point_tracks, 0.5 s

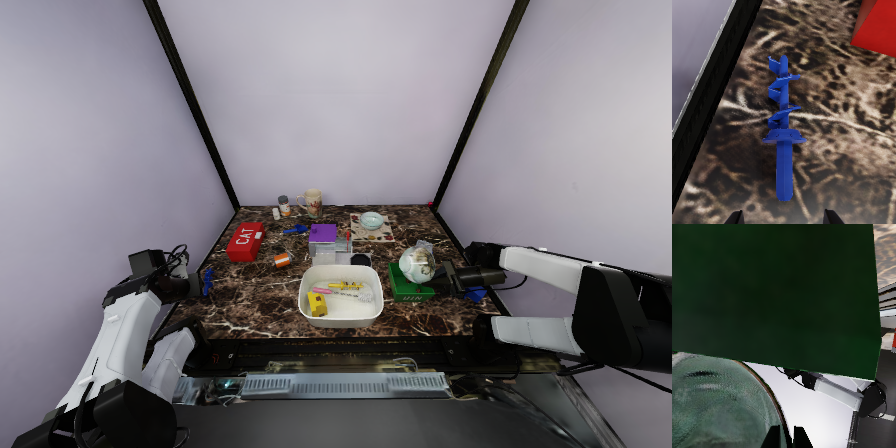R 275 179 579, -93 23 30, -2 76 -65, 8. L -464 206 619, -19 26 95, 94 -22 25, 42. Camera 643, 0 -76 -65
0: (469.6, 276.6, 0.543)
1: (424.0, 278.0, 0.588)
2: (426.6, 286.8, 0.569)
10: (172.0, 289.2, 0.506)
11: (205.7, 283.8, 0.627)
12: (184.6, 289.6, 0.612)

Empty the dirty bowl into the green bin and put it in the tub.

0: (470.1, 277.2, 0.539)
1: (424.4, 278.5, 0.575)
2: (426.4, 284.8, 0.561)
10: (173.1, 289.7, 0.509)
11: (205.7, 284.2, 0.631)
12: (184.5, 290.0, 0.615)
